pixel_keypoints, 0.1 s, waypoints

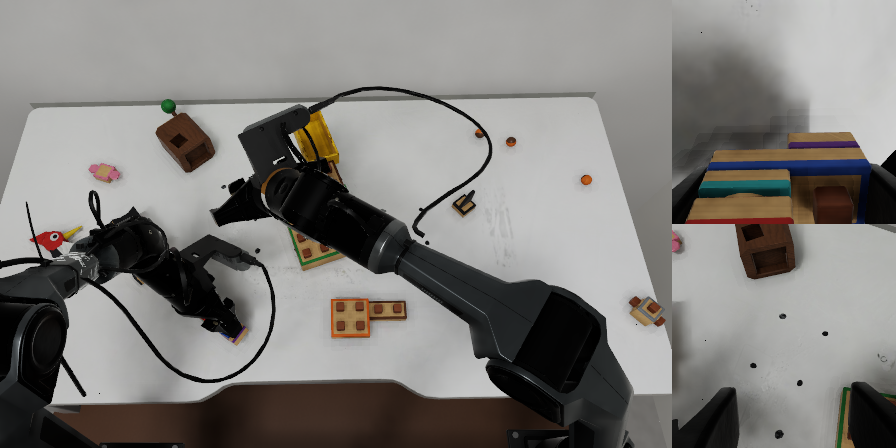R -113 -59 715, -43 -21 88, 84 -45 30, 45. L -186 157 822, 39 62 69, 74 24 -63, 63. Camera 850, -1 -44 -90

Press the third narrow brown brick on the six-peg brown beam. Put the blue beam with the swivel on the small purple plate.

R449458499398453497441422500 L342586500394653516379639485
